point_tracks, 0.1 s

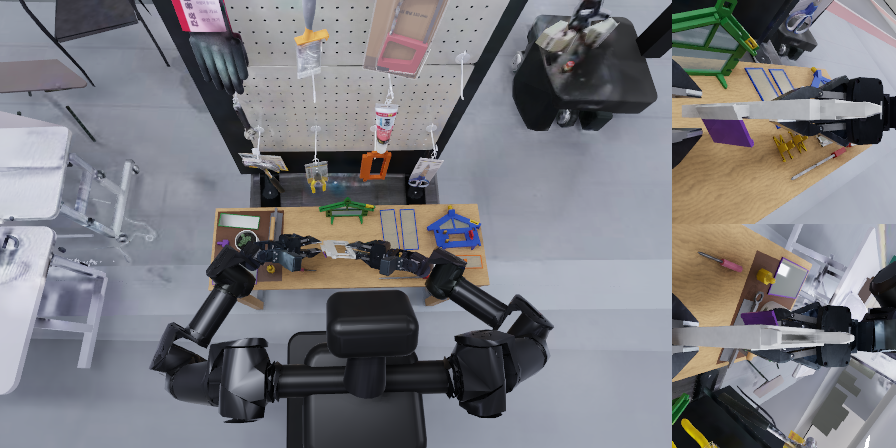R 49 80 1168, -91 -16 37, 9 -98 -20, 12. L -66 71 1170, 80 -5 60, -9 98 20, 24. Camera 1354, 0 -32 -95
0: (386.9, 256.1, 1.123)
1: (350.6, 253.6, 1.171)
2: (351.6, 244.0, 1.165)
10: (282.7, 249.4, 1.097)
11: (315.0, 252.4, 1.174)
12: (316.1, 239.3, 1.165)

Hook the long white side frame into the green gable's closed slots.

0: (386.5, 256.4, 1.124)
1: (350.4, 252.1, 1.171)
2: (351.0, 246.1, 1.167)
10: (284.5, 248.7, 1.102)
11: (316.6, 251.8, 1.178)
12: (317.7, 238.9, 1.170)
